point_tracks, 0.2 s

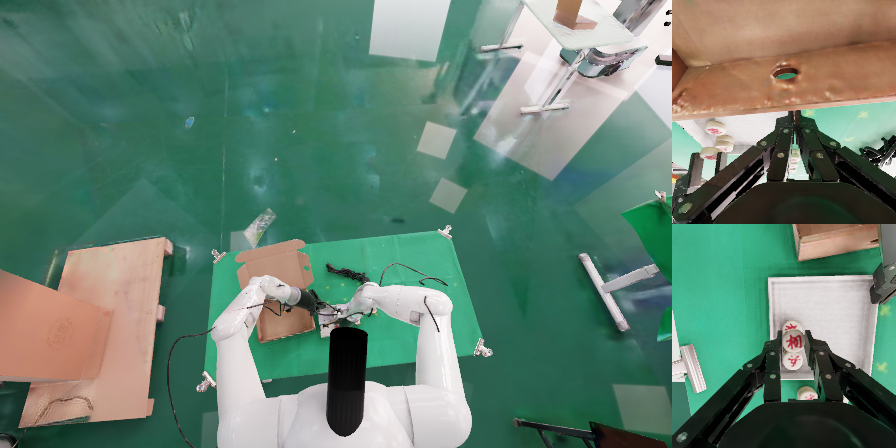R 3 441 1342, -25 51 83, -9 -86 50, 24. L -57 370 1413, 46 38 80, -9 -88 47, 2. Camera 1442, -2 -48 -88
0: (344.4, 319.9, 1.243)
1: (337.2, 332.3, 1.331)
2: (336.3, 321.7, 1.353)
10: (309.3, 301.1, 1.317)
11: (323.3, 303.7, 1.418)
12: (323.6, 308.5, 1.408)

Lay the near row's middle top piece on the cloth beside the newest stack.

0: (351.5, 317.8, 1.247)
1: (343.7, 329.9, 1.335)
2: (342.8, 320.5, 1.355)
10: (309.2, 301.2, 1.317)
11: (323.2, 303.9, 1.417)
12: (323.5, 308.3, 1.408)
